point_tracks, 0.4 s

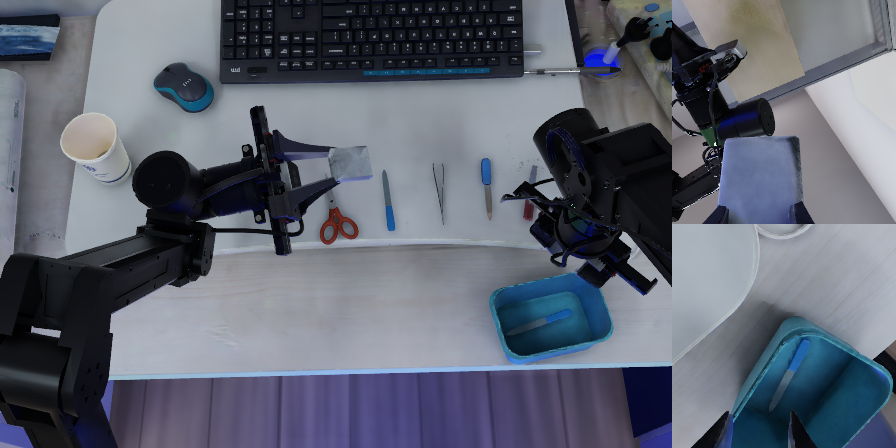R 272 43 840, 13 37 92, 67 65 -36, 28. L 0 -65 803, 97 -20 -11, -19 -98 11, 29. Camera 864, -8 -41 -91
0: (589.4, 222.3, 0.730)
1: (552.9, 247.4, 0.849)
2: (585.7, 275.1, 0.832)
10: (232.8, 187.9, 0.816)
11: (331.9, 144.7, 0.806)
12: (340.2, 186.8, 0.801)

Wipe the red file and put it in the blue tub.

0: (567.7, 185.0, 0.759)
1: (529.6, 217.8, 0.877)
2: (569.1, 234.0, 0.864)
10: (232.8, 188.2, 0.816)
11: (334.3, 157.2, 0.804)
12: (337.7, 174.5, 0.802)
